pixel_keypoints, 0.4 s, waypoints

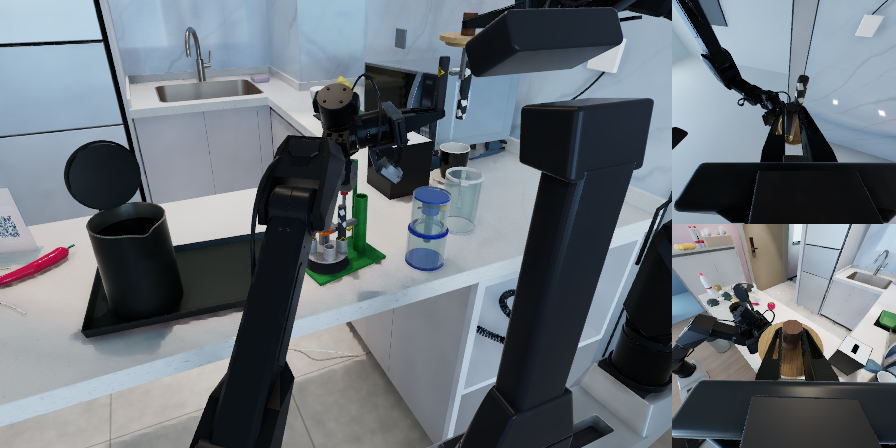R 218 -326 704, -91 -2 40, 37 -45 81, 22. L 175 -194 758, 97 -23 -2, -9 -49 87, 17. Camera 533, 0 -87 -49

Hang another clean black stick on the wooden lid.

R716181499633202513635200487 L536360505601334496604338516
